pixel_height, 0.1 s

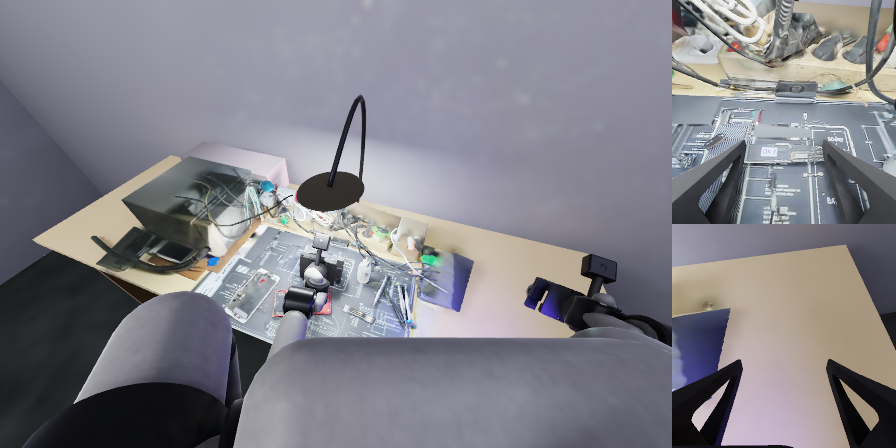R 494 500 249, 34 71 61, 87 1 -50, 89. L -25 610 434, 24 53 82, 96 -1 -28, 80. Base. Camera 633, 0 72 69, 100 -1 0

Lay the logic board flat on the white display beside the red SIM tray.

R554299133500500500499 L323261024499515500489 B500500500
